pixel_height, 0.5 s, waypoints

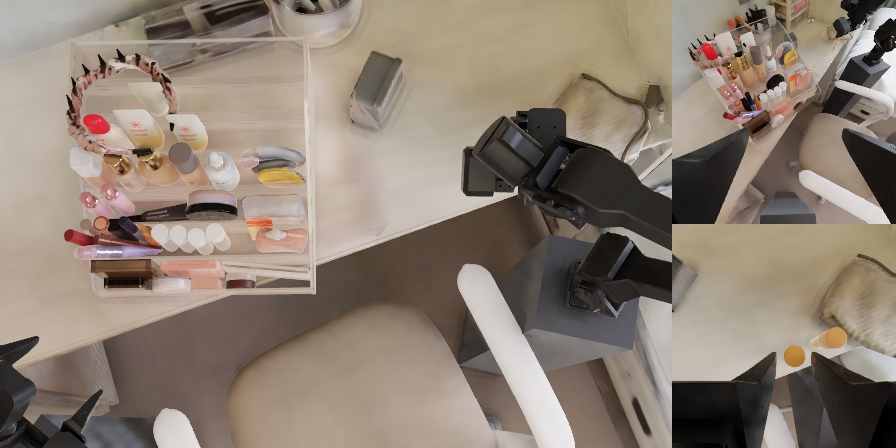R 256 1082 346, 2 88 48, 100 -1 -2, 32. L -288 888 54, 47 63 61, 79 0 -61, 86. Camera 1179, 0 97 23, 100 0 0

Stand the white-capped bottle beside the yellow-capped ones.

R526160110501501500498 L064371290498500501500
